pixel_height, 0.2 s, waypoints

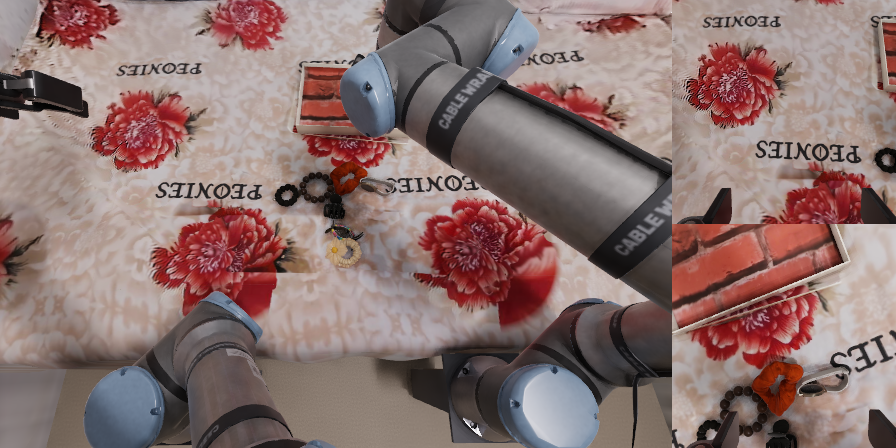R 90 516 461, -6 99 12, 92 10 -38, 87. L -375 344 308, -2 88 47, 100 1 3, 88. Camera 763, 0 92 39, 100 0 0

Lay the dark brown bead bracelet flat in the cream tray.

R336137166487514498500
